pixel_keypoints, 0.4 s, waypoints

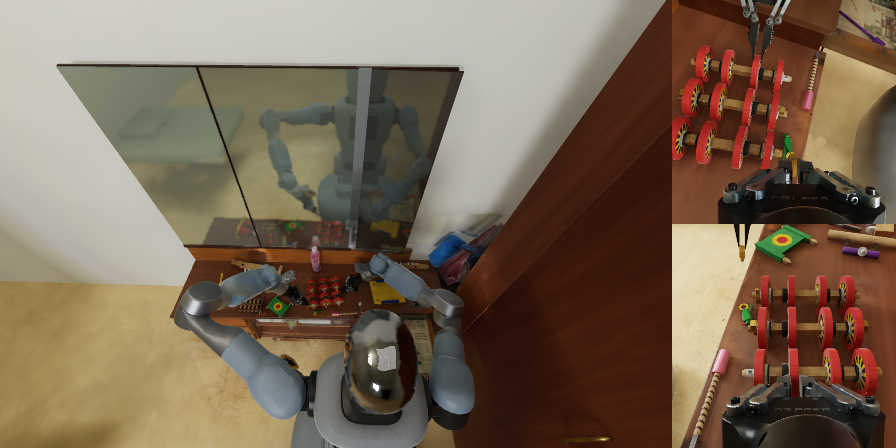R 24 356 1399, -62 58 53, -14 -74 65, 10. L -139 389 1301, 51 58 64, 22 63 -75, 7. Camera 1340, 0 -66 -75

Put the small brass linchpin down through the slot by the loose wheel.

R519585500505603504504599497 L472605517491615513491612504
